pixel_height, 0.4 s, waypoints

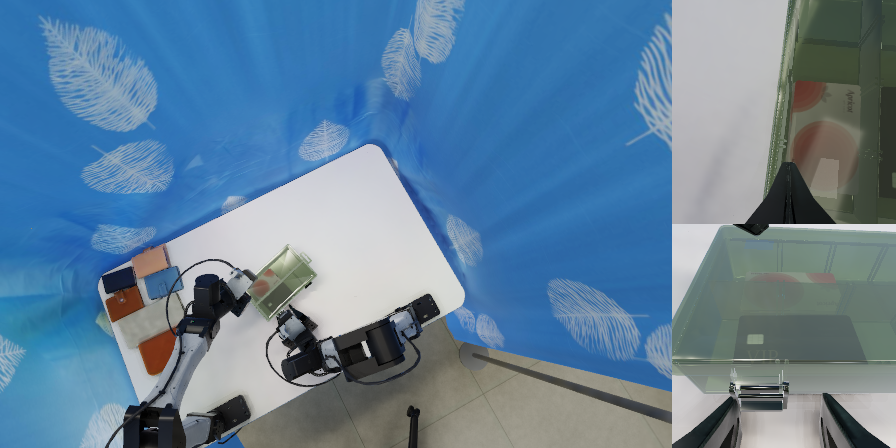R -163 1178 -5, -60 45 67, 73 -5 68, 46. L -272 1132 79, 36 80 48, 78 2 -62, 0. Camera 1192, -1 97 23, 100 1 0

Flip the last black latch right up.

R282315019498500504482 L248290043493500502500
